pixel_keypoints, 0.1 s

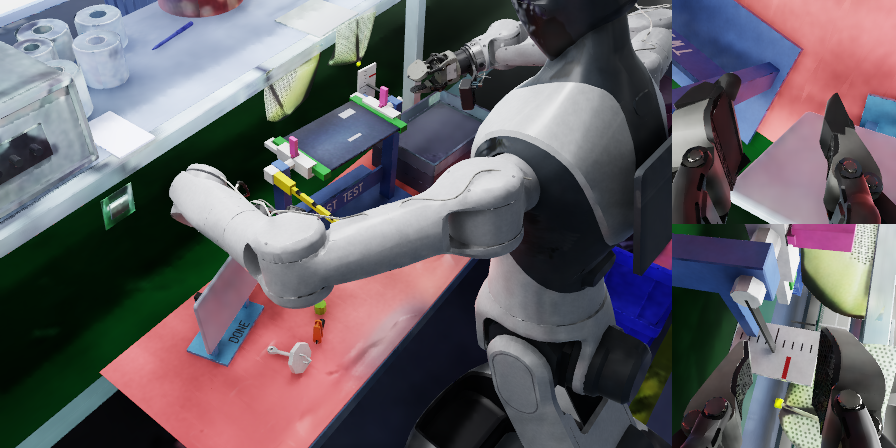R 184 -337 1510, -91 40 -5, -24 -63 -74, 36. L -124 46 1315, 49 38 78, -24 92 -30, 44. Camera 1140, 0 -72 -69

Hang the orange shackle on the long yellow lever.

R621261500578306502575274498 L410506503440564500449519504
